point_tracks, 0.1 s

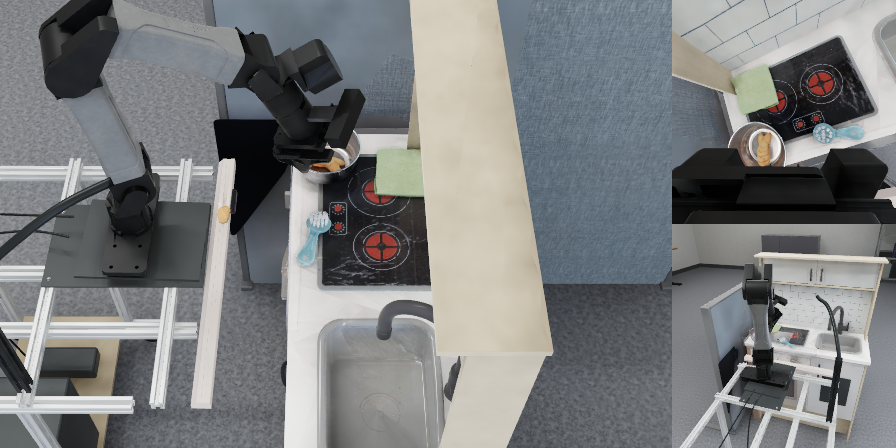R -49 -108 1448, 43 52 74, -34 85 -40, 39. Camera 1266, 1 -58 -81
0: (270.9, 112.7, 1.359)
1: (312.6, 142.9, 1.460)
2: (299.9, 172.7, 1.436)

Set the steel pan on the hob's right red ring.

0: (270.6, 113.4, 1.362)
1: (311.9, 143.5, 1.463)
2: (299.3, 173.4, 1.439)
